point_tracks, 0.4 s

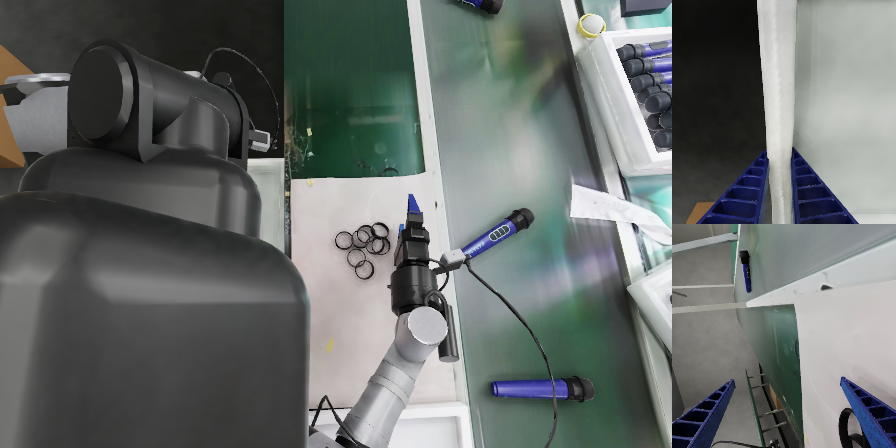R 156 -24 840, 12 -79 60, -4 60 80, 103. L -270 -160 1009, 1 27 96, 2 96 -27, 21. Camera 874, 0 -27 -96
0: (406.6, 259.4, 0.767)
1: (412.6, 194.7, 0.790)
2: (401.9, 229.8, 0.889)
10: (220.6, 142.0, 0.893)
11: (233.7, 170.8, 1.004)
12: (234.4, 156.5, 1.015)

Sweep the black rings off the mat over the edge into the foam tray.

0: (407.0, 260.9, 0.773)
1: (412.9, 196.7, 0.797)
2: (402.7, 231.6, 0.895)
10: (227.3, 143.8, 0.892)
11: (239.5, 170.6, 1.004)
12: (240.0, 159.9, 1.012)
